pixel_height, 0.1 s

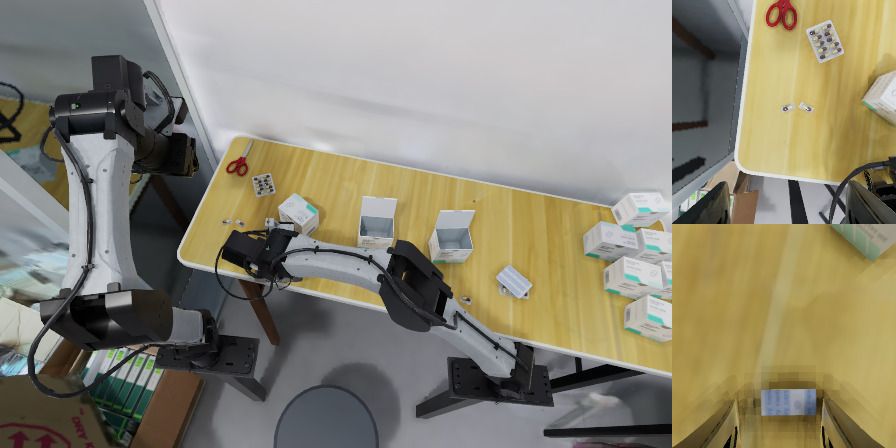R -108 842 375, -3 91 40, 100 3 2, 42. L -276 561 453, 5 90 44, 100 -2 -8, 56. Camera 862, 2 86 51, 100 -2 0

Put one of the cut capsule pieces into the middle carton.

R284266016499499499495 L179164301500500500501
